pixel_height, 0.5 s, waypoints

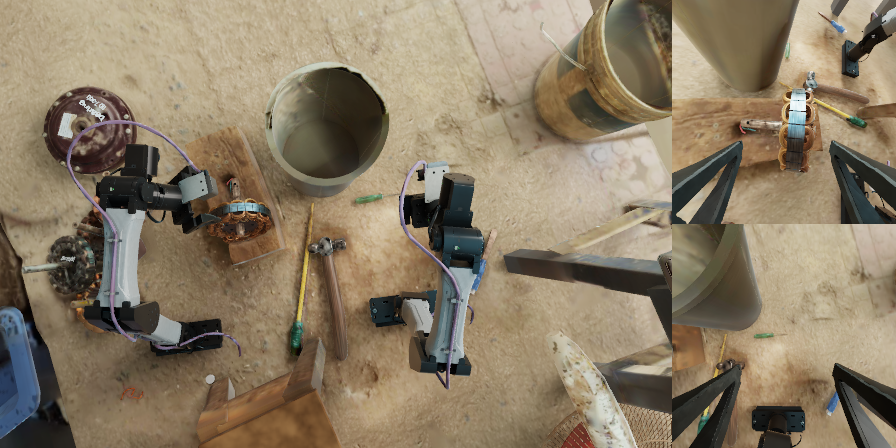R 211 990 111, -8 89 44, 99 2 14, 90. L -281 1044 104, 65 76 -1, 28 -25 -93, 90. Camera 1305, 1 100 5, 100 -1 0

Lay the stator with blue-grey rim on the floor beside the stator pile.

L213205269496502494500
